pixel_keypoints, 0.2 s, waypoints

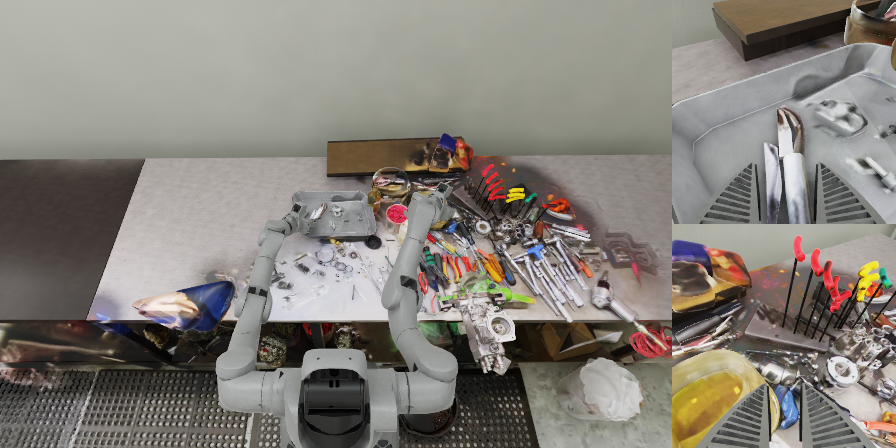R 454 -62 1496, 55 -2 83, 74 47 -48, 29. L -102 -31 1676, 39 -18 90, 86 42 -29, 54. Camera 1429, -2 -53 -84

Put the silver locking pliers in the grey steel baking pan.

R605471500608469502620479498 L465497500485496499470484501
